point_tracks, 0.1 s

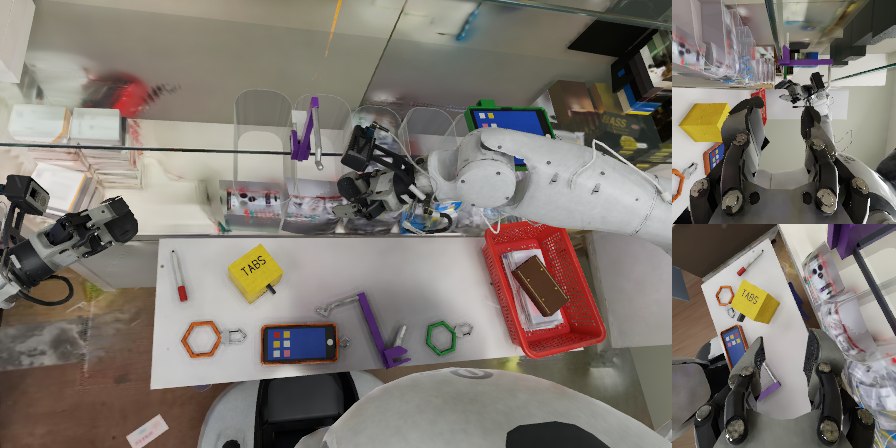R 8 -39 710, -85 17 51, 23 -75 63, 43. L -314 -17 603, 76 -52 39, 22 -35 -91, 36. Camera 855, 22 -35 -91
0: (405.0, 186.5, 0.649)
1: (336.4, 214.6, 0.690)
2: (344.5, 188.7, 0.729)
10: (38.0, 257.7, 0.557)
11: (117.8, 205.1, 0.578)
12: (127.4, 219.3, 0.629)

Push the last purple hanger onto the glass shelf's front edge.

0: (405.4, 200.1, 0.648)
1: (340.0, 229.3, 0.699)
2: (350.8, 205.2, 0.740)
10: (38.0, 257.7, 0.557)
11: (117.6, 204.9, 0.577)
12: (127.4, 219.4, 0.629)
